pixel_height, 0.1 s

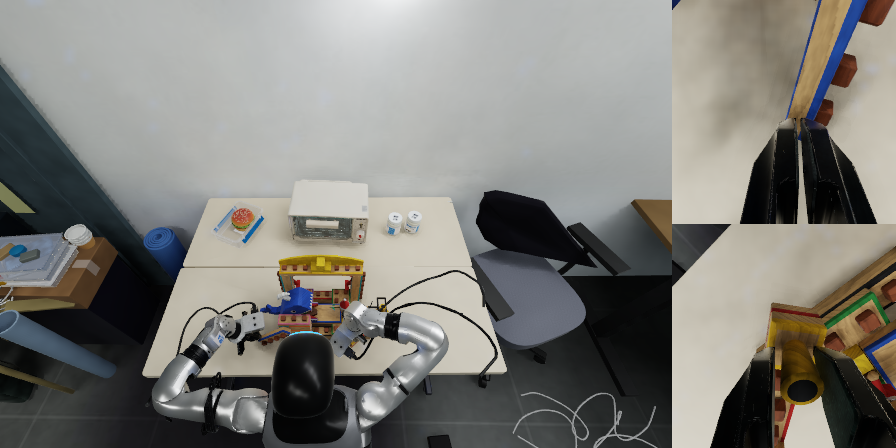R 54 919 318, -1 100 0, -78 -1 63, 21. L -237 977 337, 48 87 13, 27 0 -96, 2. Camera 1030, 0 78 63, 100 -1 0

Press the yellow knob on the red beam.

R355338110500490499499 L259337053500500500499
